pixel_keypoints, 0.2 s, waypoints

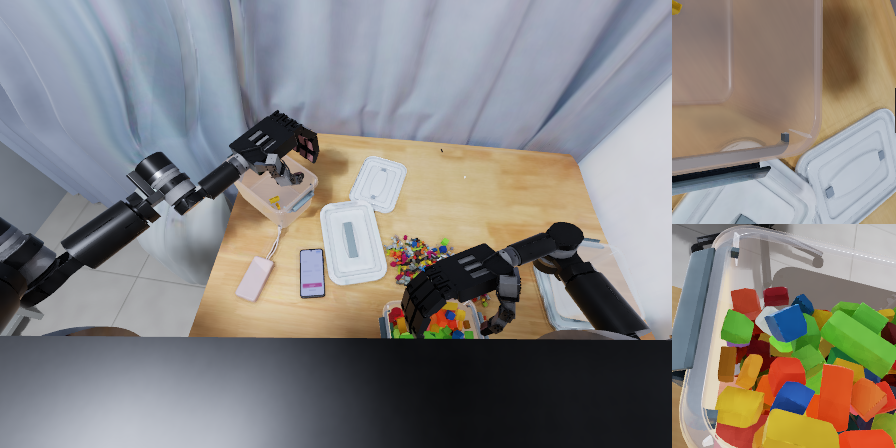R 305 240 684, -27 84 -47, -66 19 73, 106, tips -36 85 167, 35 199 218, 31 226 194, 30 242 161. L -99 -157 825, 95 27 16, -7 68 -73, 67, tips -24 -98 158, -16 -167 177, -23 -189 153, -22 -207 124. Base. Camera 914, 0 -50 -86

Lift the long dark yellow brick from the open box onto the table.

R631581500659654496603649504t501500501i500500500m501500500r500500500 L431414488466453465477425473t499500500i504495504m504494504r504494504 B500500500
